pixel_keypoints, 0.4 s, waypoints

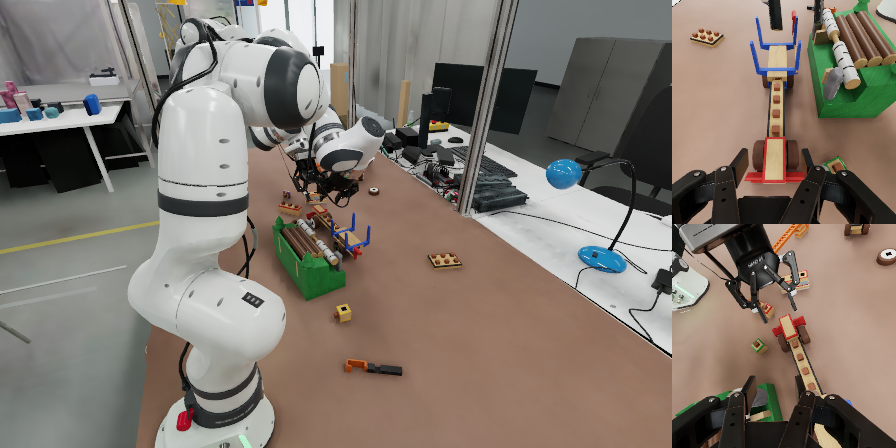R -22 -86 1122, -33 45 83, 94 12 31, 50. L -74 -102 1287, 31 95 -9, -88 25 -41, 64. Camera 716, 0 -85 -53

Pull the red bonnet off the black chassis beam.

R505449562487476559502472560 L472416501472463505489456502
